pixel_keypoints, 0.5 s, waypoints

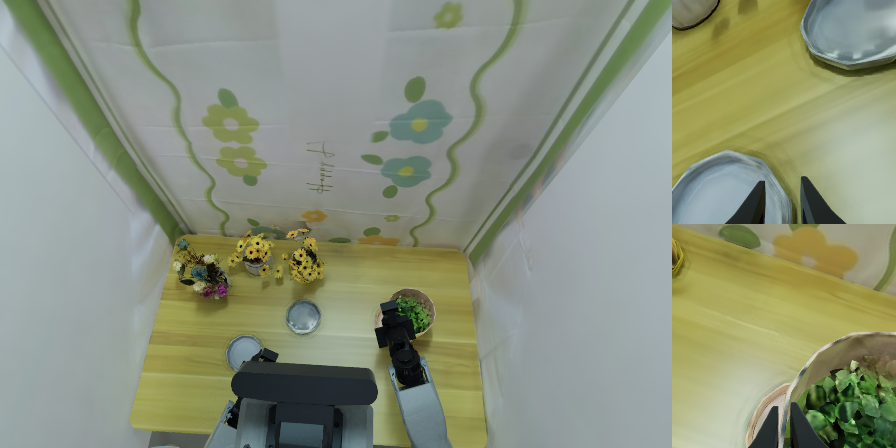R 147 254 1191, -11 -42 90, 97 -26 0, 6. L -213 382 1237, 9 -42 90, 87 47 13, 18. Camera 1323, 2 -49 -87

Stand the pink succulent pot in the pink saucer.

R557672499544630498550628498 L417741500435699500421689499
